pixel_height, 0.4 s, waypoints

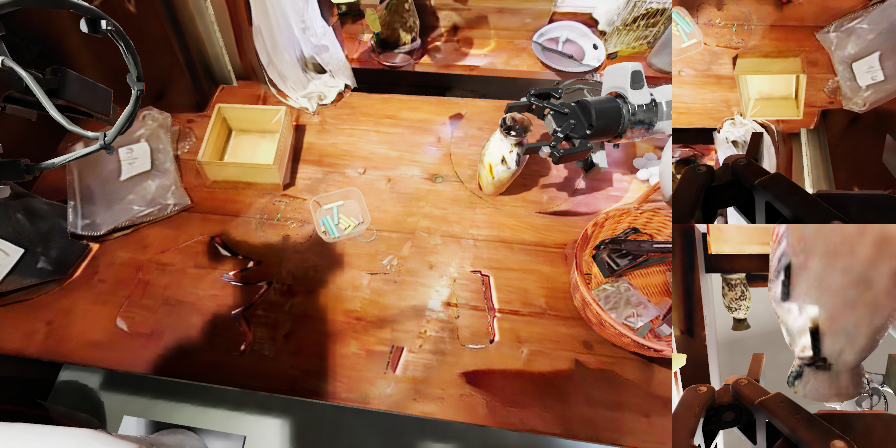R 274 550 491, -99 -1 -11, 11 0 -99, 88. L -298 312 323, 5 88 47, -99 -2 13, 89. Camera 705, -5 87 50, 100 5 0

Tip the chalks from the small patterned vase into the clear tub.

R507132152500502497496
